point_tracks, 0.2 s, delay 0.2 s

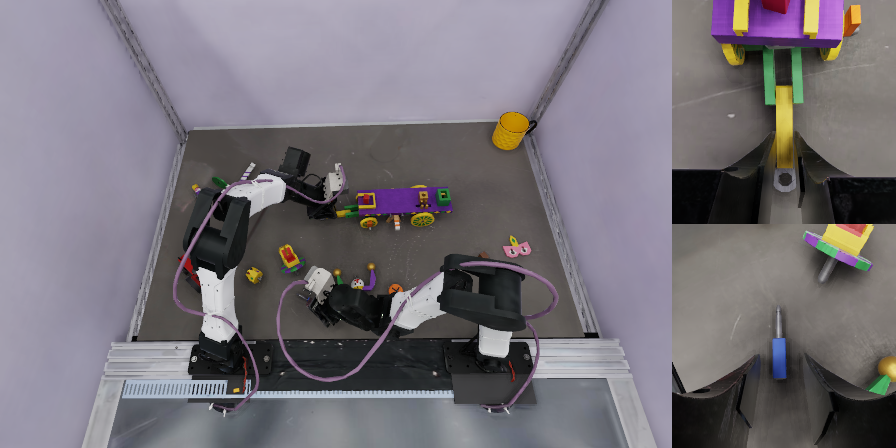R -51 196 957, -74 -15 66, 51 -76 40, 38. L -5 -34 1075, 80 24 56, 9 86 -50, 14. Camera 954, -4 -49 -87
0: (351.9, 315.6, 0.878)
1: (309.7, 310.7, 0.946)
2: (321.8, 291.6, 0.969)
10: (298.4, 200.8, 1.008)
11: (334.8, 217.2, 1.066)
12: (333.7, 207.2, 1.083)

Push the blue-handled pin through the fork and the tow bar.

0: (351.9, 315.7, 0.878)
1: (310.1, 310.2, 0.947)
2: (321.1, 292.7, 0.968)
10: (298.4, 200.8, 1.008)
11: (334.6, 215.1, 1.070)
12: (333.9, 209.2, 1.080)
